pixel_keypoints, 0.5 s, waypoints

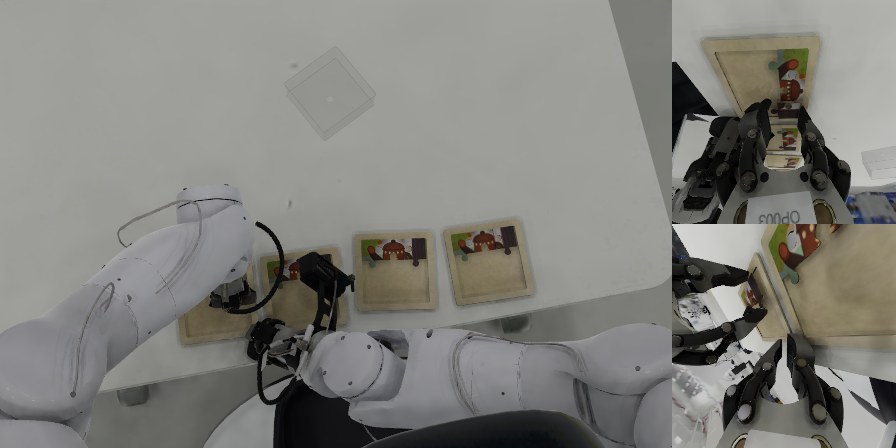R -112 149 1381, -63 -14 76, 63 48 61, 6. L -141 77 1393, 0 27 96, -13 -95 27, 34. Camera 1392, 0 -24 -97

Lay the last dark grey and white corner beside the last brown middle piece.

R471695500410657499425670501 L389552503396557503400608504
